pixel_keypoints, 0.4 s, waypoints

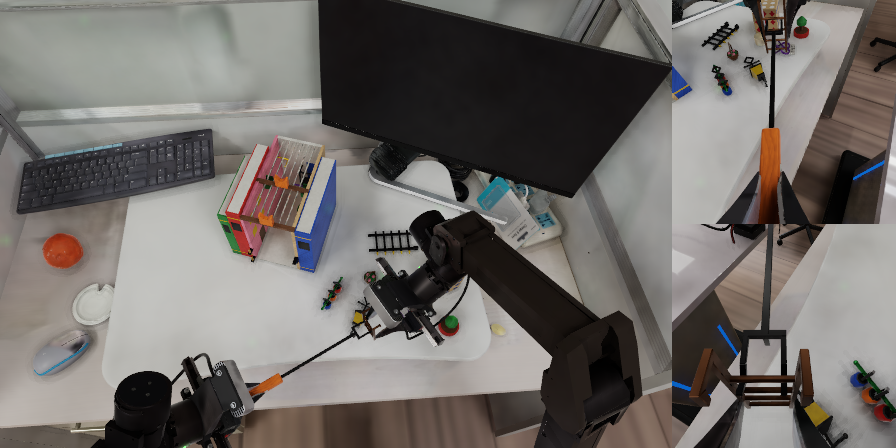R 68 174 781, -68 65 33, -50 -75 43, 33. L -125 256 694, 72 -11 69, 51 75 -41, 14. Camera 851, 0 -49 -87

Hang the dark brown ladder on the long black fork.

R591590504550681498528626509 L344798500422759504416741496
